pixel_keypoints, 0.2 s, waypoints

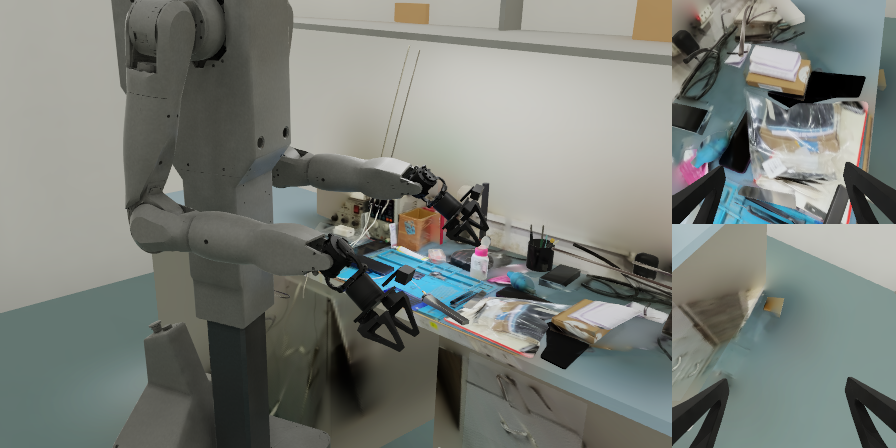R 134 218 1307, 67 72 -17, -43 19 -89, 89. L 383 29 1803, 75 66 -2, -43 45 -78, 89. Base. Camera 879, 0 -94 -34

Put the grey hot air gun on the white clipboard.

R527600500578656498560683502 B509499500
